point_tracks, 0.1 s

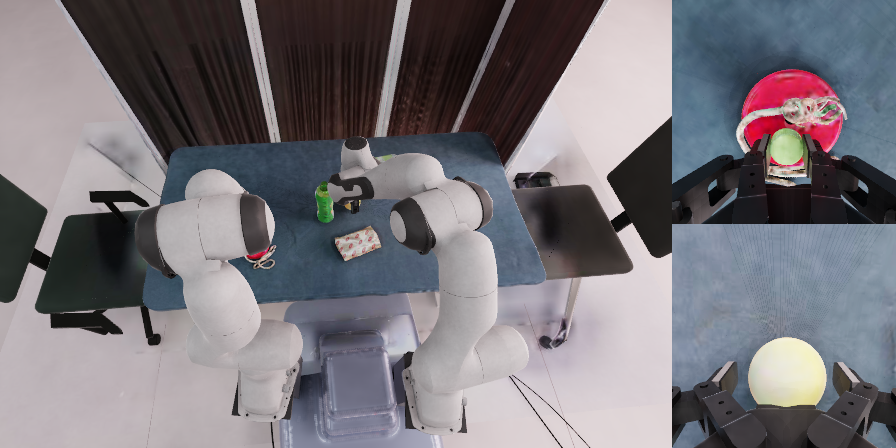R 60 -85 1352, 0 49 87, 16 86 -49, 85. L -284 80 1243, 0 49 87, 69 -63 35, 28. Camera 1162, 0 -49 -87
0: (352.9, 183.5, 1.248)
1: (349.2, 191.0, 1.378)
2: (354.2, 213.5, 1.327)
10: (248.3, 230.3, 1.139)
11: (260.9, 242.1, 1.252)
12: (250.4, 250.9, 1.235)

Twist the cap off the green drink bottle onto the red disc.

0: (353.4, 183.3, 1.245)
1: (349.6, 190.9, 1.375)
2: (354.7, 213.5, 1.323)
10: (248.4, 230.4, 1.139)
11: (258.0, 244.7, 1.247)
12: (253.6, 248.4, 1.240)
